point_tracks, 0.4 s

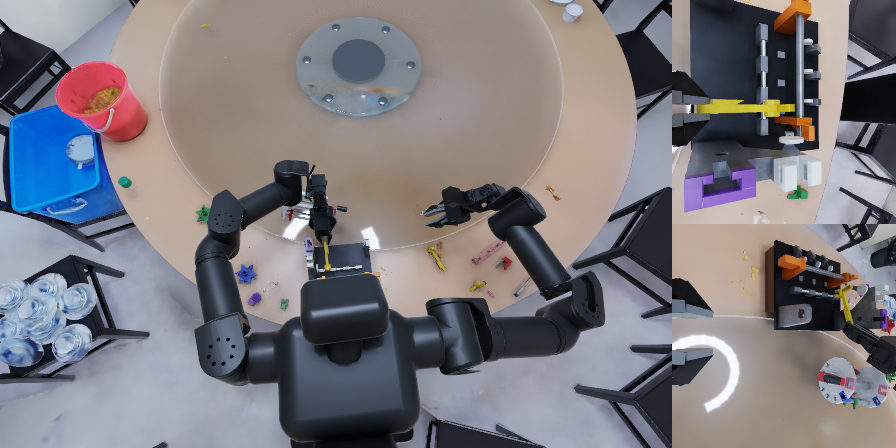R 300 -15 1096, -63 30 71, -9 -94 32, 27. L -38 52 1163, 7 75 66, -99 11 -1, 8. Camera 1258, -2 -33 -94
0: (463.8, 206.3, 1.010)
1: (431.4, 226.2, 1.088)
2: (428.8, 212.3, 1.104)
10: (321.3, 212.0, 1.085)
11: (320.6, 240.0, 1.163)
12: (328.9, 239.1, 1.164)

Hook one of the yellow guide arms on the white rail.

0: (463.8, 206.3, 1.010)
1: (431.5, 226.3, 1.088)
2: (428.8, 212.2, 1.104)
10: (320.9, 213.4, 1.091)
11: (321.4, 241.0, 1.169)
12: (327.2, 240.4, 1.170)
